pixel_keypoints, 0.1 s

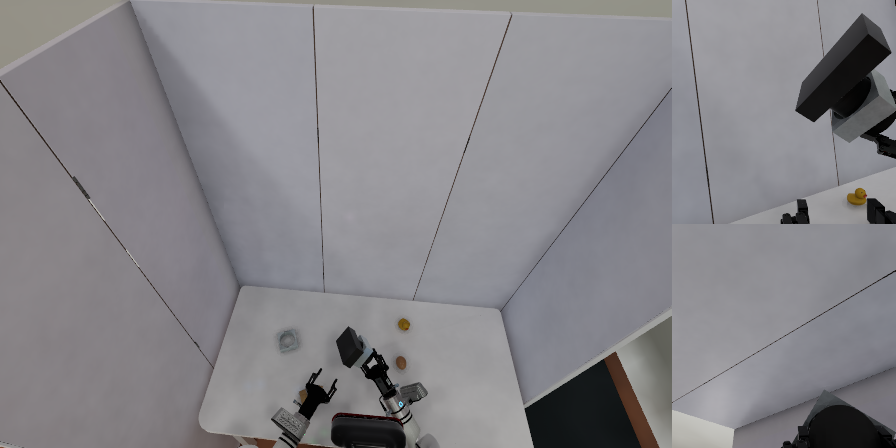R 101 426 1096, -52 -84 16, -63 50 59, 56. L -30 507 1117, 52 -61 60, 85 46 -27, 53. Camera 1353, 1 -67 -74

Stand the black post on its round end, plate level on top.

R551747500534694514527699492 L470780500499737501483720499
